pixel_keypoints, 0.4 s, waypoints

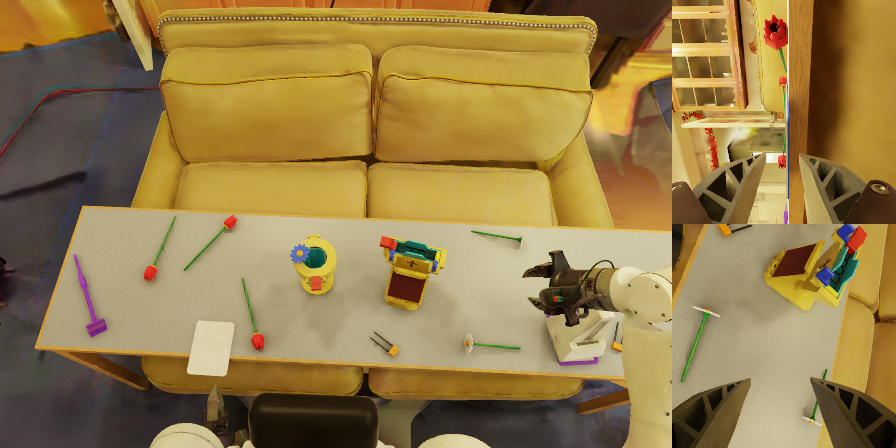R 419 134 1034, -35 10 93, -22 -98 2, 43. L -296 410 1188, -11 -88 46, 1 46 89, 26. Camera 1450, -1 -46 -89

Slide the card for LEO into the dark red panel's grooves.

R742595500699617500692570500 L379803517380728513377724519
